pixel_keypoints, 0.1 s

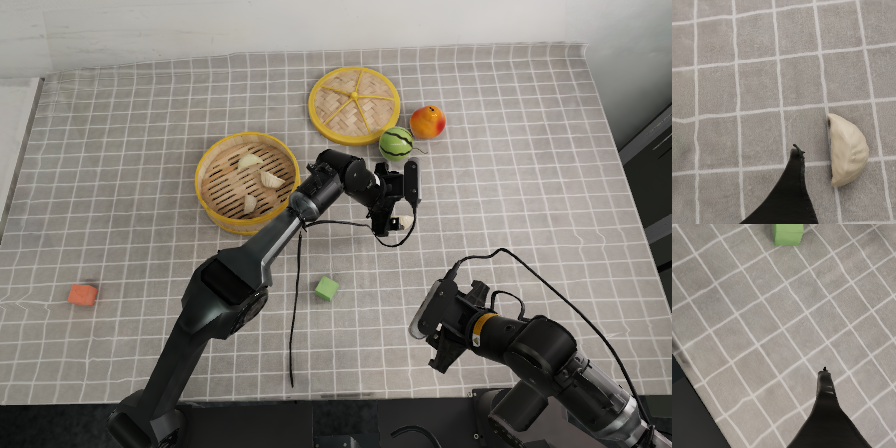R 155 148 699, -34 2 94, 53 -82 21, 40. L 126 -29 880, 53 26 81, -4 96 -28, 67. Camera 872, -1 -38 -92

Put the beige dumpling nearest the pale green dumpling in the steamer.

R644661500586664499605612501 L538452499567514496567448498
